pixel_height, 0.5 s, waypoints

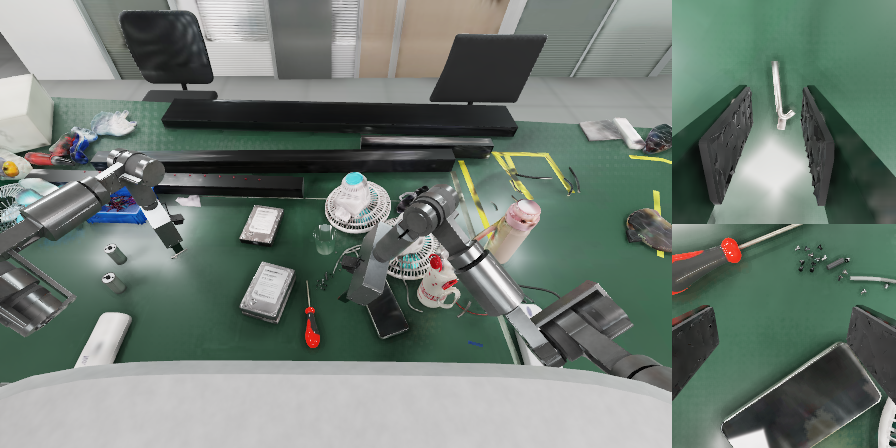R 39 711 388, -35 93 11, 28 -1 96, 74. L -466 778 550, 0 100 0, 64 0 -77, 26. Base. Head 0 52. Camera 821, 1 77 63, 100 -1 0

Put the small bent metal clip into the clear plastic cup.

R348284111500500500498 L180250014500491500501 E500500
